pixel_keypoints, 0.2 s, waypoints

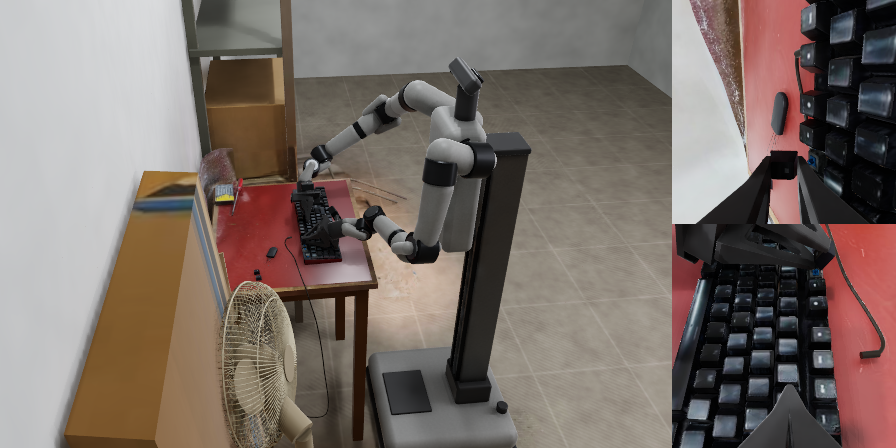R -95 -13 2169, 10 95 -28, -99 7 -13, 0. L -94 49 2064, -89 28 35, 44 71 55, 16. Camera 1260, 0 -83 -56

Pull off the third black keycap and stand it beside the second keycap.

R471448503477497504471498504 L504507500472525497470519501
